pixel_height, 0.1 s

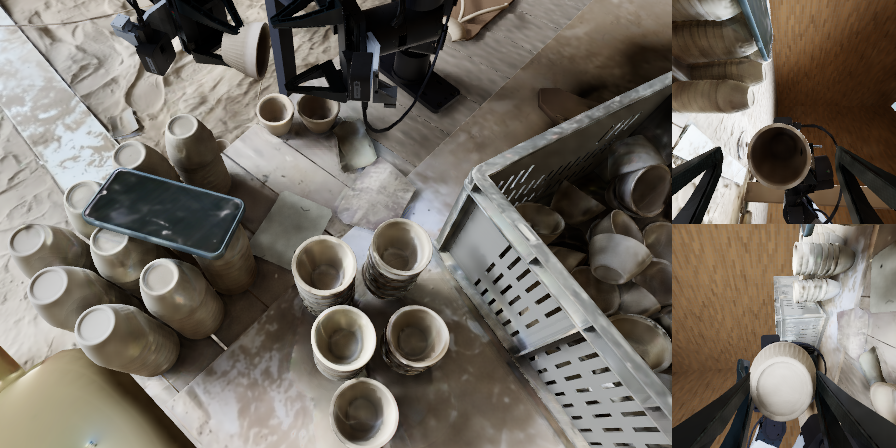R -125 374 444, 72 7 -69, -6 100 5, 54. L -55 372 421, -95 6 -32, -7 -100 0, 97. Camera 574, 0 89 45, 100 0 0

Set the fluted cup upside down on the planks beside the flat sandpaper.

R233055187505503523496 L298071190493508477501
